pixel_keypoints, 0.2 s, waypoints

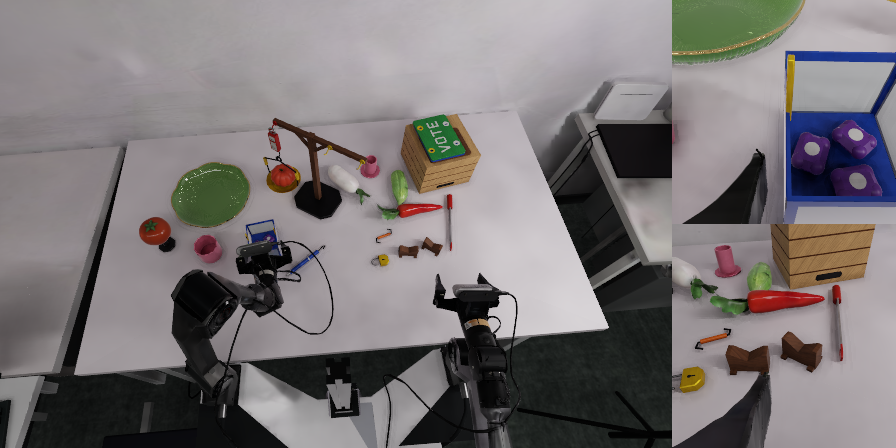R 307 139 947, -1 -64 77, 100 0 1, 99. L -207 72 1095, -20 -50 85, 97 -21 10, 98. Camera 1034, -3 -49 -87

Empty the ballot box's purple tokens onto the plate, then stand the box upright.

R636643500599583500646583500 L430571509451527508407541509
